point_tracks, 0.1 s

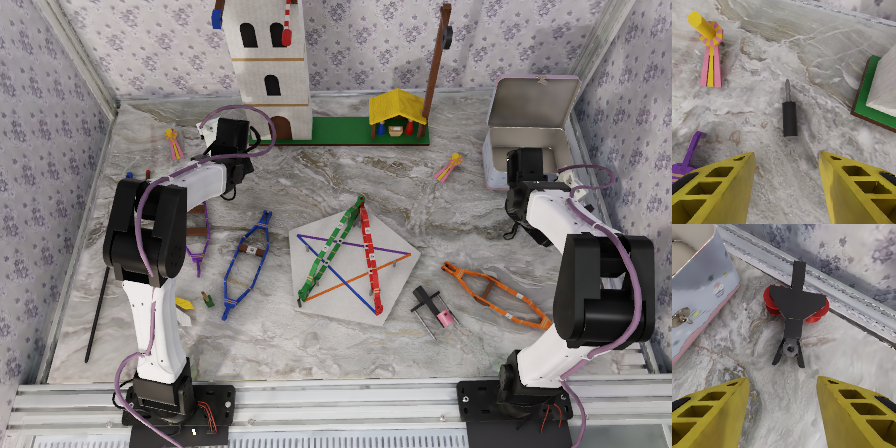R 424 -6 1004, 55 14 82, 52 72 -47, 50. L -256 -142 1124, -28 -21 94, 91 -38 19, 46. Camera 953, -2 -49 -87
0: (530.5, 211.8, 0.905)
1: (531.7, 209.2, 1.020)
2: (556.0, 233.6, 0.987)
10: (228.1, 167.5, 1.012)
11: (237.7, 156.8, 1.130)
12: (210.4, 167.0, 1.118)

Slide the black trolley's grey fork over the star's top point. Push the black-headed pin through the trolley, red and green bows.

0: (535.1, 210.9, 0.912)
1: (540.9, 206.5, 1.023)
2: (562.9, 232.8, 0.991)
10: (228.1, 168.0, 1.012)
11: (238.1, 157.5, 1.131)
12: (210.3, 167.8, 1.119)
